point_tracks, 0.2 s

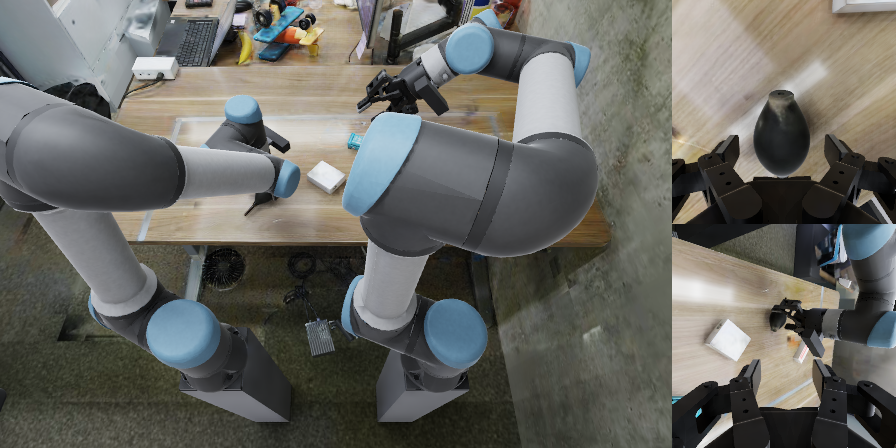R 79 -254 885, -75 40 53, -65 -34 -68, 48. L -198 -99 1090, 2 52 85, 76 55 -36, 78. Camera 918, -2 -52 -86
0: (415.9, 81.9, 0.822)
1: (379.2, 120.6, 0.908)
2: (361.6, 104.7, 0.862)
10: (257.2, 160.3, 0.987)
11: (277.7, 197.8, 1.072)
12: (253.5, 179.7, 1.107)

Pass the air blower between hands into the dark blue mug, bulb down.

0: (416.0, 82.0, 0.822)
1: (379.3, 120.6, 0.908)
2: (361.7, 104.8, 0.862)
10: (257.5, 161.5, 0.992)
11: (277.8, 198.8, 1.077)
12: (253.8, 180.8, 1.111)
